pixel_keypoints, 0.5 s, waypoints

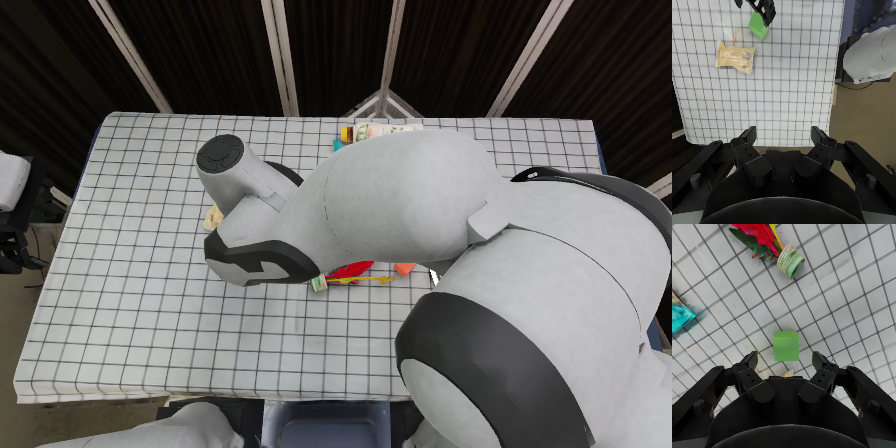R -162 26 815, 0 38 93, -54 78 -32, 85. L -449 19 581, 0 40 92, -2 92 -40, 85. Camera 846, 0 -38 -92

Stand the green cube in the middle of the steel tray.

R420502567443505557416558558 L150466498205566499226473499
